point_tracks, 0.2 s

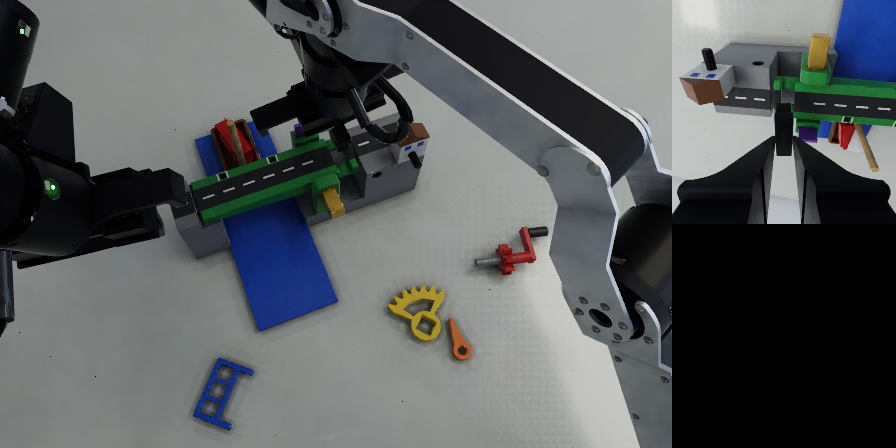R 0 -115 573, -1 14 99, -92 40 -6, 16. L -165 7 426, 20 16 97, -96 21 16, 37. Camera 636, 0 -42 -91
0: (336.7, 73.3, 0.454)
1: (350.5, 113.2, 0.574)
2: (320.7, 125.7, 0.572)
10: (18.6, 202.3, 0.310)
11: (102.8, 239.7, 0.430)
12: (165.9, 225.0, 0.421)

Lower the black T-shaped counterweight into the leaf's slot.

0: (338.8, 78.5, 0.464)
1: (345.3, 120.1, 0.584)
2: (328.8, 126.8, 0.583)
10: (18.5, 202.0, 0.310)
11: (102.3, 239.5, 0.430)
12: (166.3, 224.6, 0.421)
